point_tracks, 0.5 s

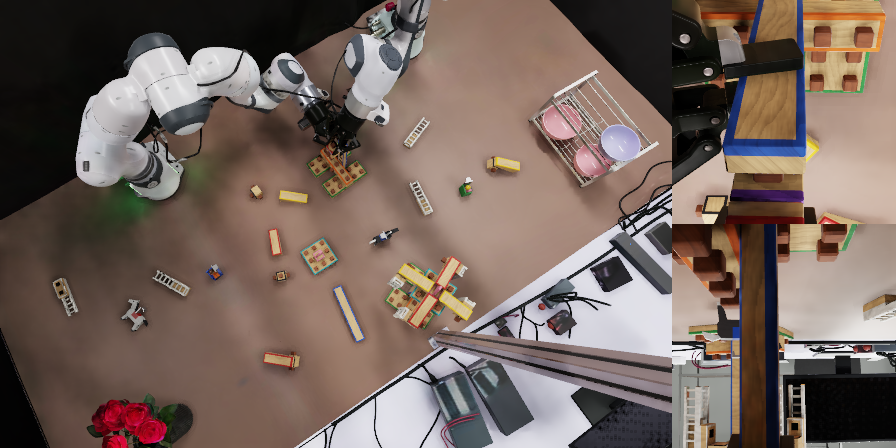R 21 -246 1271, 58 81 8, 80 -58 13, 17. L -10 -238 1196, -40 48 78, 59 79 -18, 31. Camera 1329, 0 -23 -97
0: (321.3, 119.4, 1.261)
1: (337.9, 152.8, 1.268)
2: (346.8, 146.6, 1.273)
10: (349.5, 121.0, 1.102)
11: (337.8, 153.7, 1.191)
12: (328.0, 141.3, 1.200)

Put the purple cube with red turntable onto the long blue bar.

0: (321.3, 119.5, 1.261)
1: (339.9, 151.5, 1.269)
2: (344.8, 148.1, 1.272)
10: (350.6, 120.3, 1.103)
11: (335.8, 149.3, 1.194)
12: (332.0, 144.4, 1.198)
